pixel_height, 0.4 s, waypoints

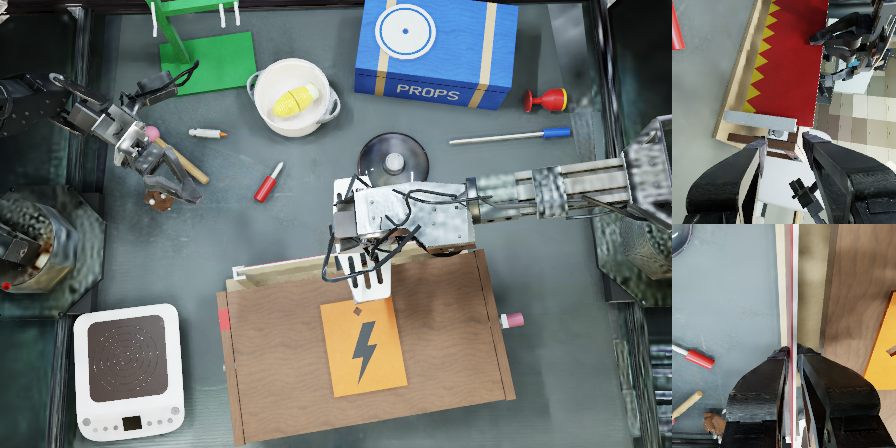R 7 820 135, -7 100 -1, 16 0 -99, 3. L -205 816 215, 80 30 -51, 26 -95 -15, 27. Camera 949, -1 98 21, 100 1 0

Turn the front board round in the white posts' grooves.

R348257107500500498497 L193196132500500500499
